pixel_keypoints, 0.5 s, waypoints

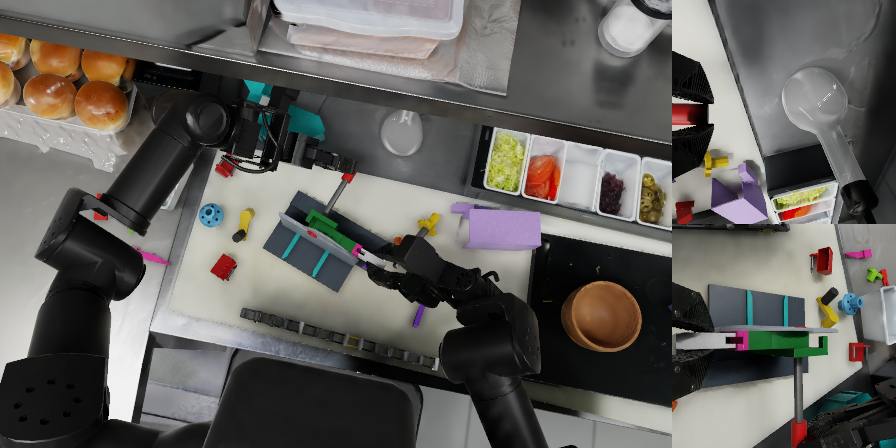R 71 68 1020, -58 -16 80, 52 -83 21, 15. L 29 -109 1068, 73 17 66, 63 21 -75, 20. Camera 1110, 0 -24 -97

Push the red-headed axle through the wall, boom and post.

R583576501531570500544537502 L468396501518420506510417495
